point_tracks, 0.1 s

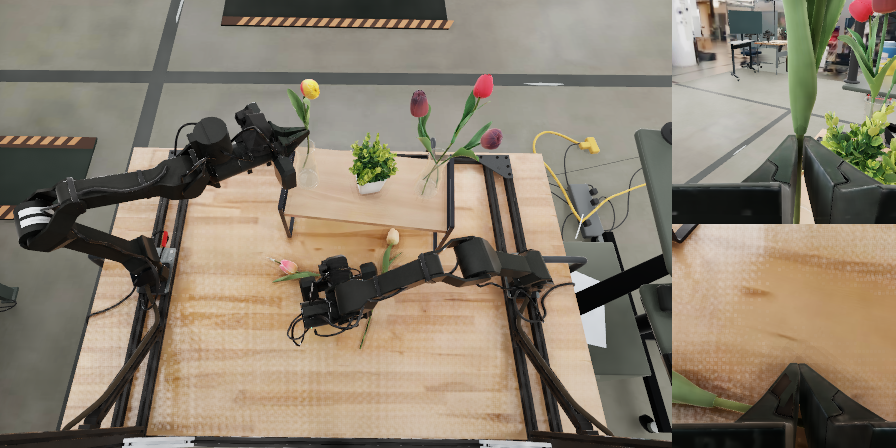R -6 115 1053, -18 -39 90, 97 -22 10, 0. L -66 -183 828, 88 -41 25, 48 80 -37, 3. Camera 1014, 1 -42 -91
0: (343.1, 294.5, 0.945)
1: (329.9, 269.9, 1.052)
2: (337.5, 268.1, 1.054)
10: (247.8, 154.9, 0.798)
11: (306.0, 137.3, 0.824)
12: (300.8, 129.0, 0.832)

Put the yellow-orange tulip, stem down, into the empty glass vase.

0: (346.2, 301.6, 0.920)
1: (332.2, 276.0, 1.027)
2: (340.1, 274.1, 1.029)
10: (250.9, 162.6, 0.822)
11: (307.0, 145.9, 0.853)
12: (302.7, 138.8, 0.859)
